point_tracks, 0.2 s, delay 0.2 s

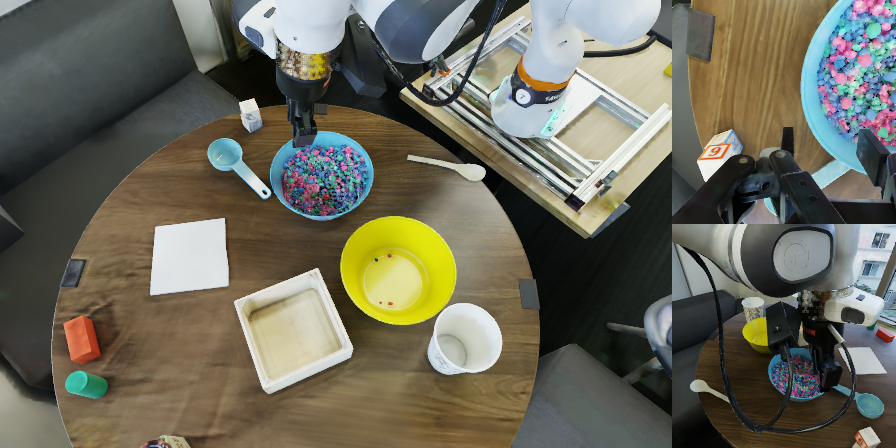R -66 -158 727, -15 38 91, 19 92 -35, 50. Camera 677, 1 -46 -89
0: (302.5, 80.0, 0.617)
1: (293.4, 111.7, 0.739)
2: (299.9, 146.9, 0.715)

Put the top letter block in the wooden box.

0: (287.2, 69.6, 0.628)
1: (285.9, 99.2, 0.751)
2: (275.4, 133.0, 0.726)
